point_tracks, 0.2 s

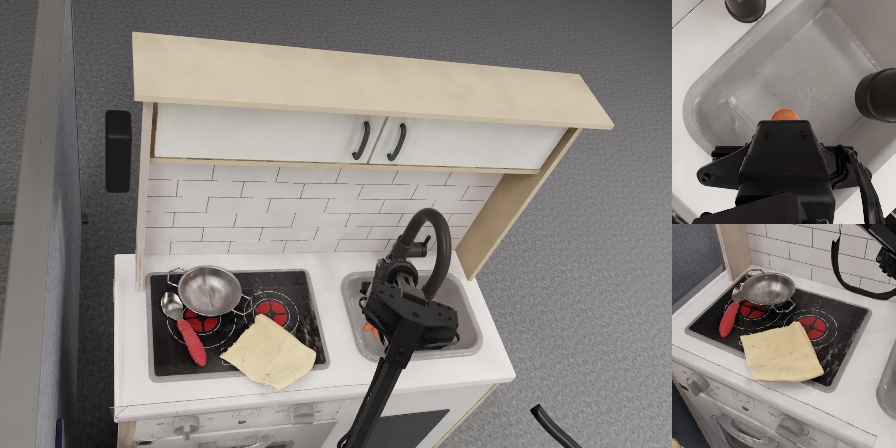R 83 151 1103, -8 51 86, 85 48 -21, 17. Camera 891, 26 -63 -73
0: (394.5, 281.6, 1.000)
1: (374.4, 305.8, 1.107)
2: (393.0, 316.7, 1.099)

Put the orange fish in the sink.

0: (393.4, 293.3, 1.035)
1: (378.2, 318.3, 1.140)
2: (387.8, 324.1, 1.136)
